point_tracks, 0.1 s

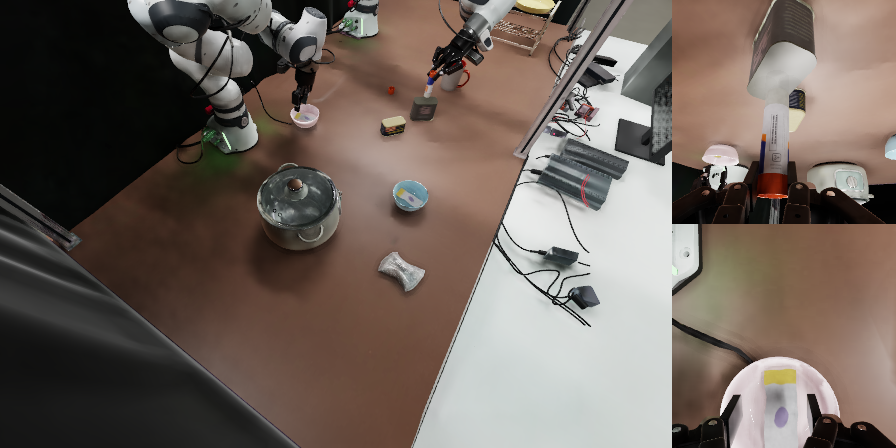R -144 -484 1227, -23 49 84, 41 -74 54, 57. L 372 -568 1152, -65 67 35, 50 73 -46, 26. Camera 857, 0 -54 -84
0: (304.8, 78.6, 1.127)
1: (296.1, 110.1, 1.206)
2: (305.1, 100.2, 1.248)
10: (458.5, 47.7, 1.110)
11: (437.4, 78.3, 1.142)
12: (429.5, 72.2, 1.163)

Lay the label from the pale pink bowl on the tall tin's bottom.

0: (307.3, 77.6, 1.125)
1: (299.6, 109.3, 1.208)
2: (308.3, 98.8, 1.248)
10: (458.5, 47.3, 1.109)
11: (435.1, 76.2, 1.147)
12: (431.7, 73.5, 1.156)
